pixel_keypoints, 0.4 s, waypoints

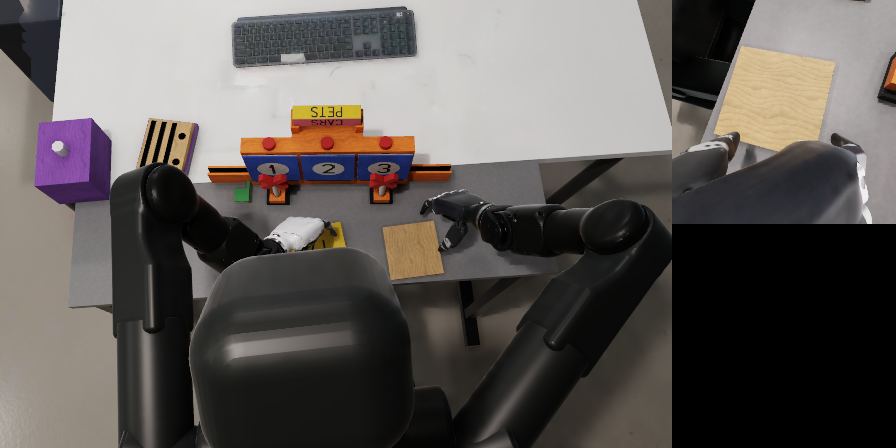R 192 13 1156, -41 55 73, -37 -83 41, 76, tips -22 72 170, -24 160 175, -27 102 120, -46 104 116, -64 103 111. L -16 56 1136, 48 47 74, 23 -88 42, 68, tips -7 76 167, -7 158 176, 7 100 122, 26 105 118, 44 108 116. Camera 1146, -2 -31 -95

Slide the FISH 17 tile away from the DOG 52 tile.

R630457500605538501586482499t500500500i500500500 L462503514498514515488578513t500500500i500500500
